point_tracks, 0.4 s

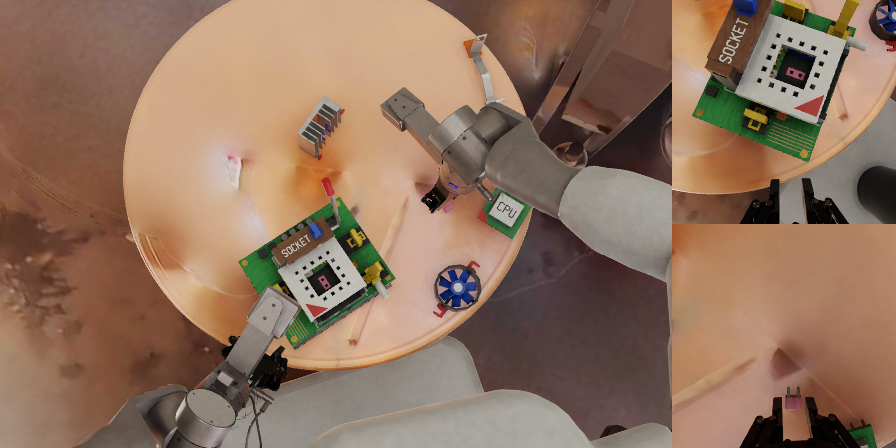R 165 -39 1322, 0 23 97, 80 -59 14, 21. L -91 169 1189, 28 -21 94, 83 54 -12, 20. Camera 1304, 0 -23 -97
0: (455.6, 175.9, 1.205)
1: (434.4, 206.2, 1.319)
2: (455.6, 190.3, 1.325)
10: (235.5, 381.4, 1.077)
11: (281.5, 356.2, 1.187)
12: (257.3, 339.8, 1.192)

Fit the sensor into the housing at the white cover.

0: (455.0, 177.1, 1.214)
1: (433.6, 207.4, 1.328)
2: (455.3, 190.8, 1.334)
10: (235.7, 381.4, 1.076)
11: (281.6, 356.0, 1.186)
12: (257.5, 339.8, 1.191)
